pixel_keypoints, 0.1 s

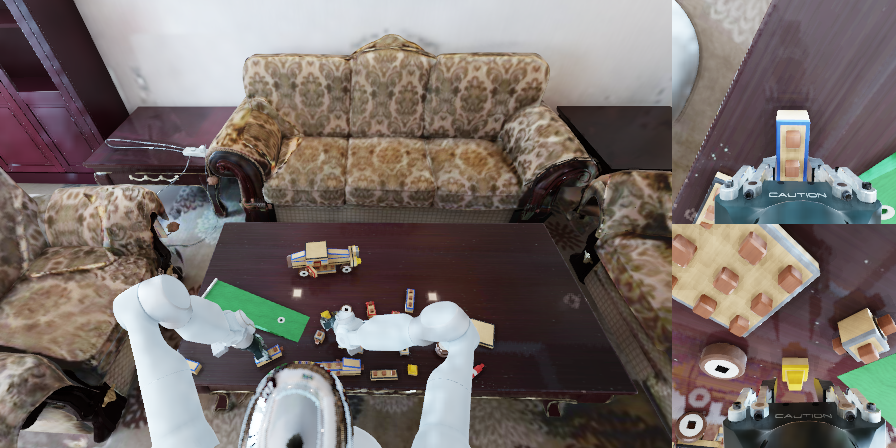R -33 367 1363, -30 7 95, -89 34 -31, 43. L -246 483 1258, 28 58 77, -46 -62 63, 31. Camera 1262, -3 -70 -71

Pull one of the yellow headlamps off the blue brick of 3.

R501646500500631501484643499 L420682505433693497435700513
